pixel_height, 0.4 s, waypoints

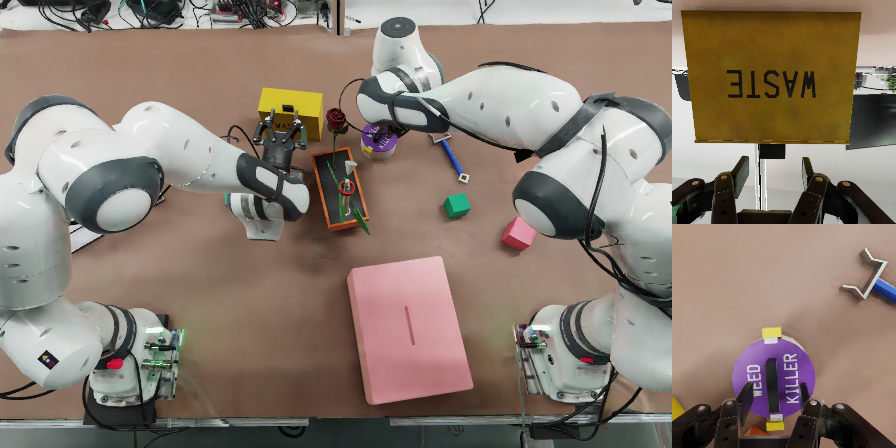R 124 953 621, 2 100 -1, 80 -2 -60, 48. L -142 894 636, 11 -5 99, -99 1 11, 56. Camera 1045, 0 94 34, 100 0 0

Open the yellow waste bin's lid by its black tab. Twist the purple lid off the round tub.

R381133073500498502499 L287108147499501501500
